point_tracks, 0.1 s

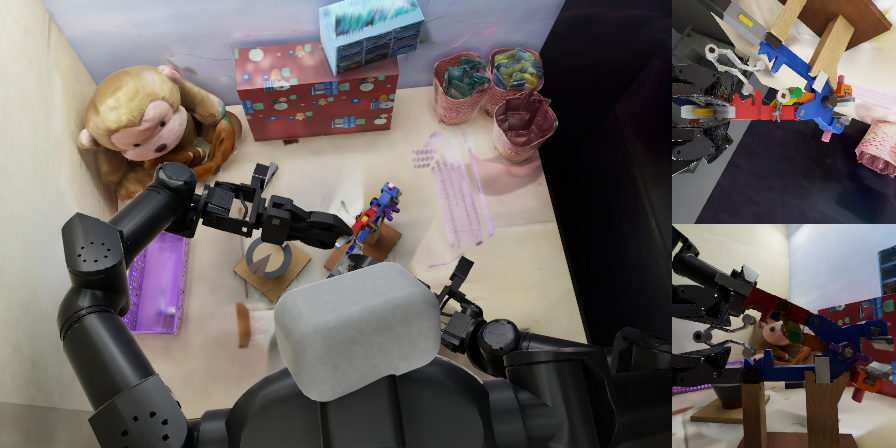R 36 75 1144, -83 -51 23, 0 40 92, 23. L 20 24 1096, 96 22 16, 27 -67 -69, 17. Camera 1266, -2 -35 -93
0: (403.8, 292.3, 1.116)
1: (353.8, 257.1, 1.124)
2: (353.3, 264.3, 1.163)
10: (286.3, 222.6, 1.077)
11: (348.7, 229.8, 1.083)
12: (343.4, 242.2, 1.109)

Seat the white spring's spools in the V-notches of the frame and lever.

0: (402.3, 289.9, 1.118)
1: (352.2, 255.5, 1.128)
2: (351.8, 261.6, 1.162)
10: (286.2, 222.6, 1.078)
11: (347.4, 232.7, 1.089)
12: (344.6, 239.4, 1.103)
